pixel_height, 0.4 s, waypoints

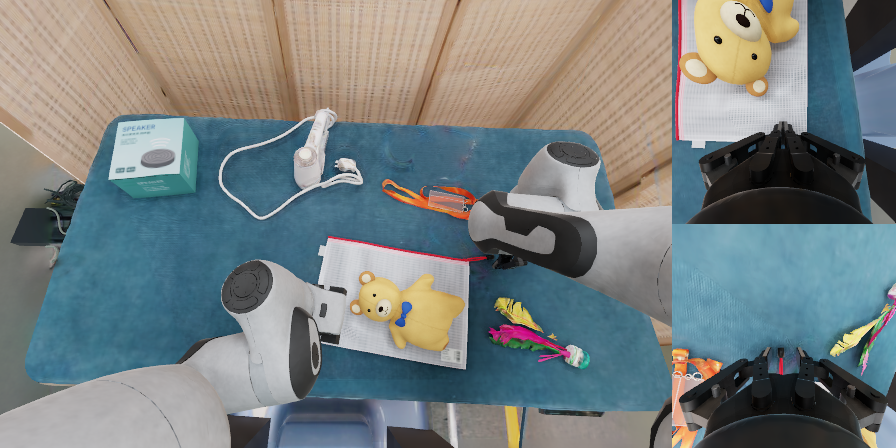R 376 724 207, 7 98 -20, 11 -20 -97, 39. L -27 712 59, 25 97 -4, -17 0 -99, 1. Camera 754, 0 93 36, 100 0 0

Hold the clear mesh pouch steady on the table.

R495254025500498500501 L323320036500500500499
